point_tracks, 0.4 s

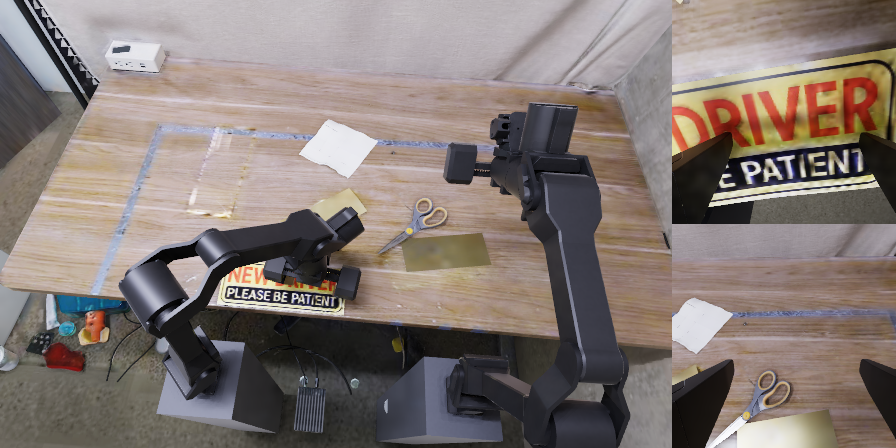R 267 -113 708, 1 -35 94, 100 7 1, 86. L -48 132 864, -2 48 88, 97 22 -10, 86. Camera 838, 2 -48 -88
0: (518.6, 174.8, 0.595)
1: (459.9, 156.3, 0.707)
2: (520.7, 160.5, 0.708)
10: (311.5, 264.4, 0.759)
11: (337.5, 292.7, 0.859)
12: (289.1, 280.8, 0.869)

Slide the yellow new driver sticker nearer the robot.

0: (518.6, 175.0, 0.595)
1: (459.9, 156.3, 0.707)
2: (520.7, 160.5, 0.709)
10: (317.7, 263.5, 0.761)
11: (343.1, 291.0, 0.862)
12: (294.3, 280.8, 0.871)
